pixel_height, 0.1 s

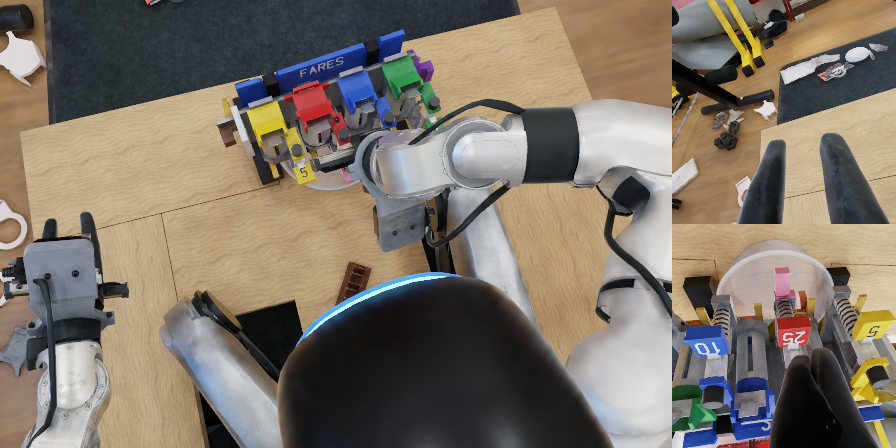R 19 563 208, -28 89 36, -92 -15 -36, 0. L -276 517 114, -28 26 92, 90 40 16, 21. Camera 942, 0 97 22, 100 0 0

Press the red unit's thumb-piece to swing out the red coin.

R355154382495500507500 L068229426500500500501
